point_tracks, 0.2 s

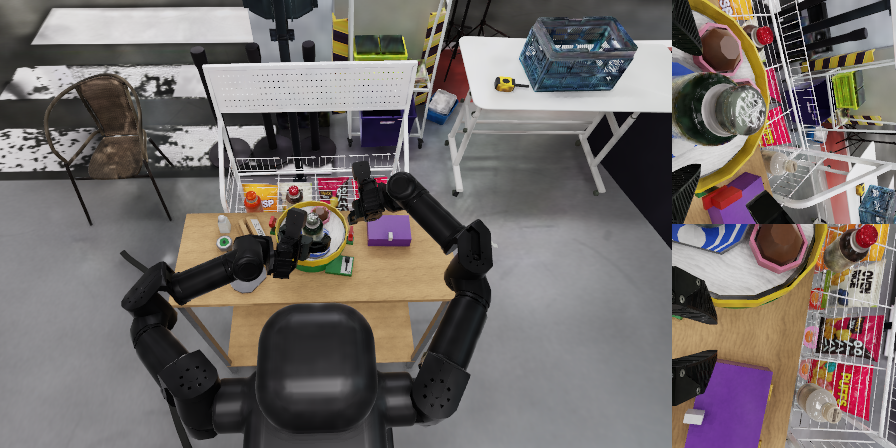R 79 -12 1331, -7 23 97, 98 -17 11, 26. L -73 14 1289, 26 -33 90, 94 28 -17, 92. Camera 1361, 1 -55 -84
0: (365.6, 210.6, 1.214)
1: (353.5, 221.4, 1.328)
2: (367.2, 219.0, 1.334)
10: (299.7, 242.7, 1.181)
11: (329.7, 233.4, 1.279)
12: (296.3, 223.4, 1.299)

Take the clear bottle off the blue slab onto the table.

0: (365.7, 210.6, 1.214)
1: (353.5, 221.4, 1.328)
2: (367.3, 219.0, 1.334)
10: (299.7, 242.7, 1.181)
11: (329.1, 233.2, 1.280)
12: (296.8, 223.5, 1.299)
